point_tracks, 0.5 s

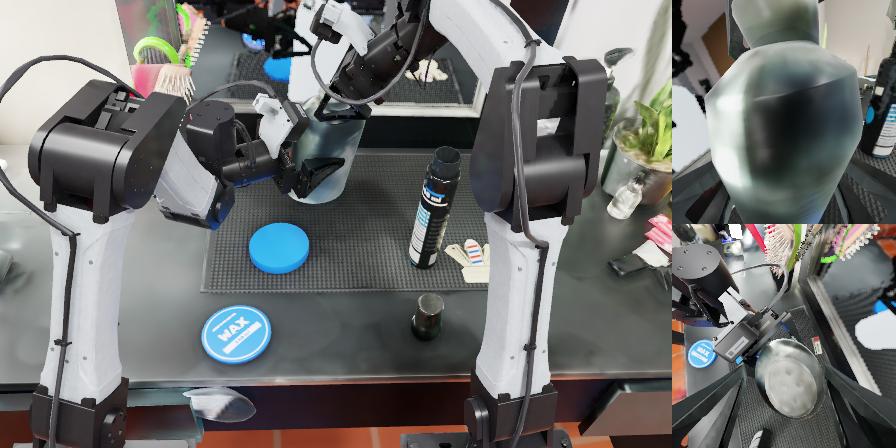R -6 -179 816, -70 35 63, 26 -70 67, 80. L -21 -124 891, 87 -29 40, 47 76 -45, 84. Camera 699, 5 -68 -73
0: (397.1, 50.0, 0.740)
1: (321.7, 116.3, 0.782)
2: (340.5, 77.0, 0.849)
10: (249.6, 162.7, 0.843)
11: (338.4, 167.4, 0.867)
12: (307.3, 119.7, 0.915)

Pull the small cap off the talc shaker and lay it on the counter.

0: (400.9, 51.2, 0.743)
1: (333.6, 100.4, 0.813)
2: (337.2, 92.4, 0.826)
10: (249.7, 163.1, 0.844)
11: (332.0, 157.9, 0.878)
12: (313.3, 129.1, 0.906)
